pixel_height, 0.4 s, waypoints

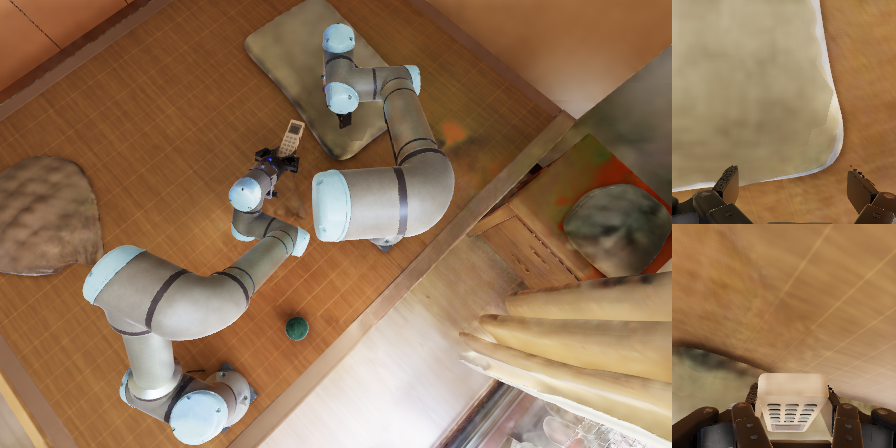R -162 1044 506, 23 65 72, -95 0 30, 51. L 1 1002 608, -1 100 -6, 43 -5 -90, 87. Camera 1141, 0 97 25, 100 0 0

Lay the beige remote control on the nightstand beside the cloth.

R286152096500500500460 L298128128506418501501
